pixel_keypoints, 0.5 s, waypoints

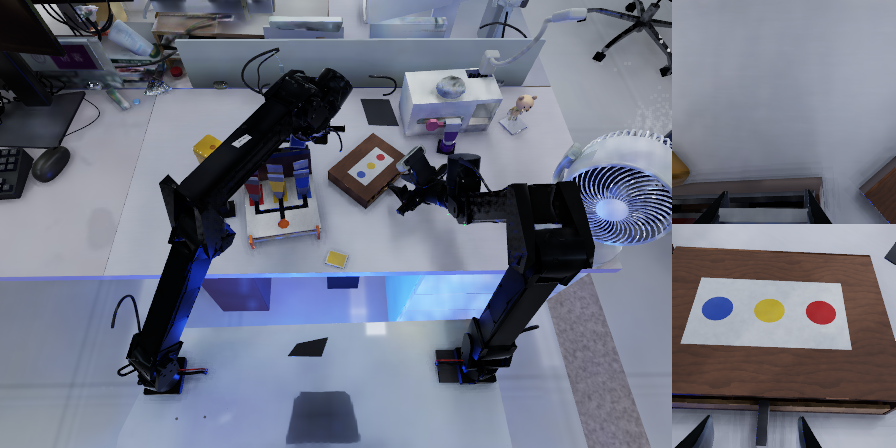R 151 -98 943, -62 -26 74, 69 -64 35, 40. L -81 -200 860, -22 -10 97, 98 1 22, 35. Camera 832, 1 -48 -88

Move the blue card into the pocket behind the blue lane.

R603454500553451499571427501 L472356502474367500454366502
